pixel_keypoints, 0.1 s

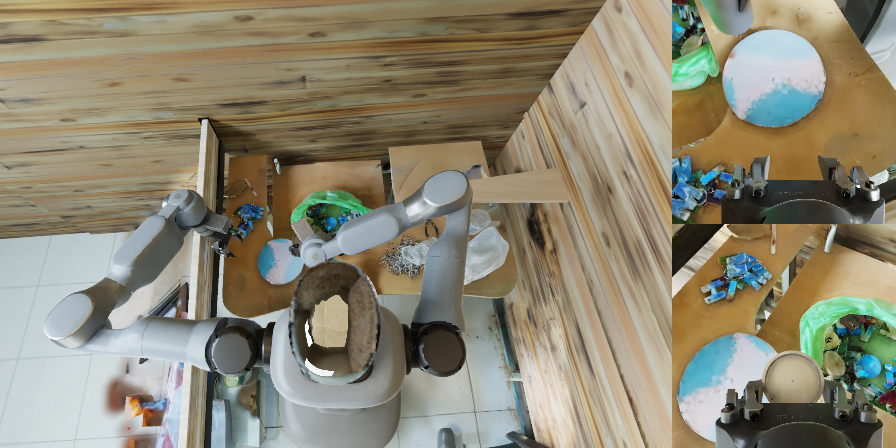R -118 63 1203, -25 -2 97, 83 -52 20, 60. L -335 85 1200, 21 44 87, -31 88 -37, 54. Camera 1258, -2 -39 -92

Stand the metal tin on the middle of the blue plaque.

R457541510443547508457530508 L385516500397554498408521502
